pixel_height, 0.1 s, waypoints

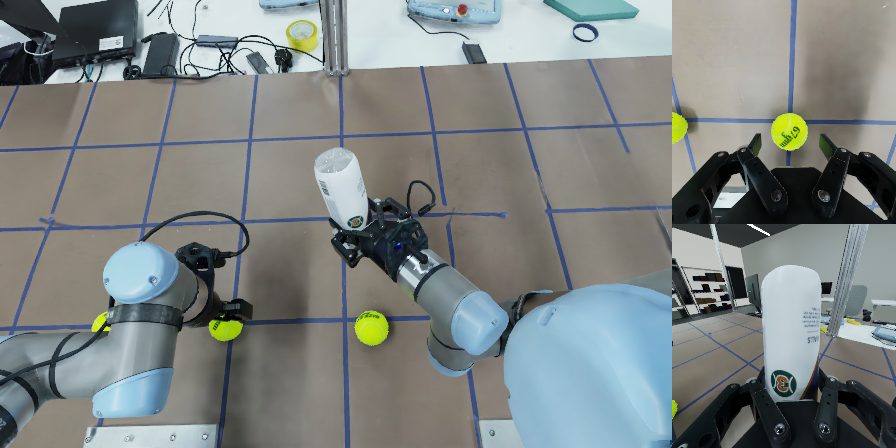R -2 612 303, -57 34 74, 79 0 61, 73. L -257 723 125, 0 100 -1, 100 0 4, 88. Camera 791, -4 91 41, 100 4 0

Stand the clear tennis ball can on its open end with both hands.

R348211179500501500460 L225293156497511497500
